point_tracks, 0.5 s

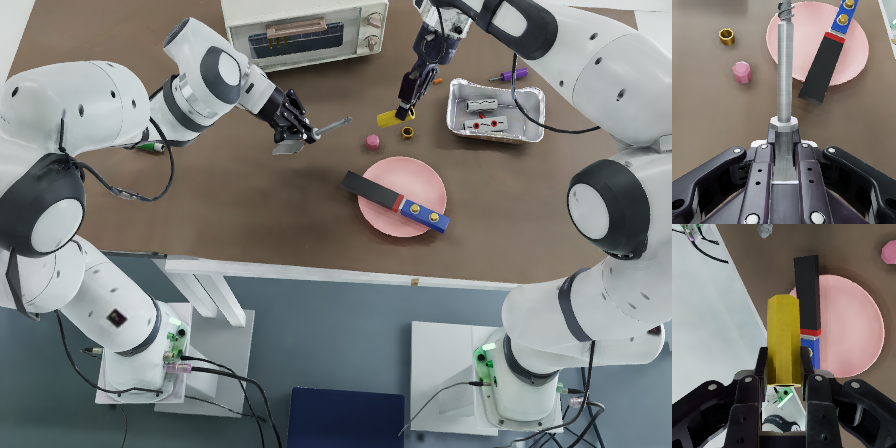R 133 -217 1052, -34 76 56, 46 -38 80, 26. L -56 -188 1155, 63 41 65, -8 88 -47, 17. Camera 1111, 2 -38 -92
0: (431.7, 53.4, 0.985)
1: (400.4, 114.1, 1.033)
2: (409.0, 109.0, 1.070)
10: (269.2, 103.8, 1.076)
11: (308.7, 142.2, 1.146)
12: (310.6, 128.4, 1.163)

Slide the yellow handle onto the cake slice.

0: (405.0, 41.6, 0.985)
1: (381.4, 103.8, 1.039)
2: (386.2, 102.2, 1.055)
10: (269.2, 103.8, 1.076)
11: (309.2, 139.1, 1.150)
12: (310.2, 131.5, 1.160)
